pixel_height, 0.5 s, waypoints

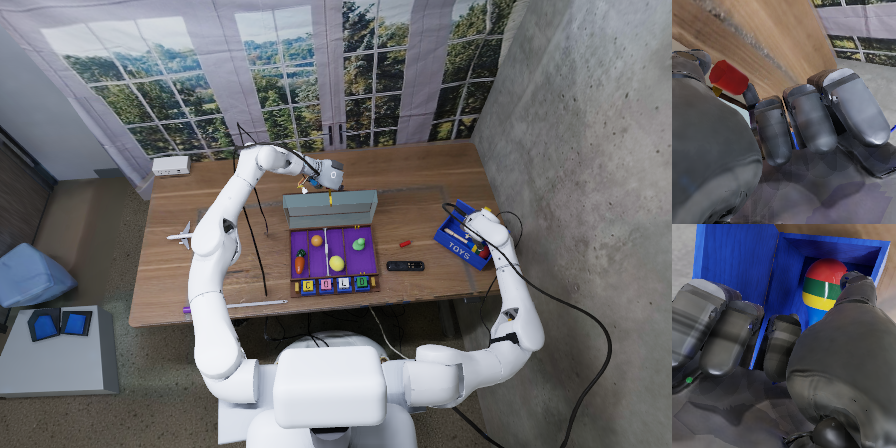R 536 1247 657, 67 71 -20, 4 -31 -95, 59, tips -51 -134 243, -49 -205 243, -15 -141 140, 8 -146 132, 23 -149 128. L -24 1084 796, -4 79 62, 100 0 7, 39, tips -65 136 233, -64 183 232, -27 144 136, -6 144 133, 13 147 129. Camera 1353, 0 86 51, 100 0 0

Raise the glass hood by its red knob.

R482238107500500501499 L328184298500500500503t500500500i500500500
